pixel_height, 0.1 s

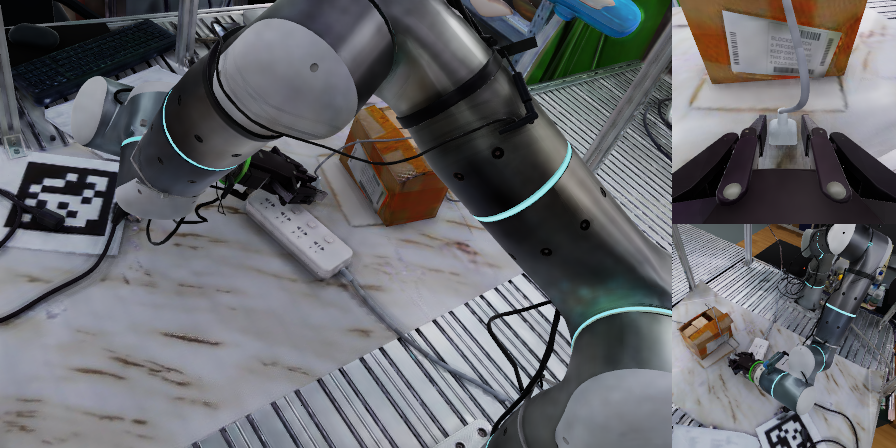R 142 761 850, 81 47 34, 38 1 -92, 32. Camera 794, 16 70 70, 97 -23 0

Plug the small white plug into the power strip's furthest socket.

R316188033500500500468
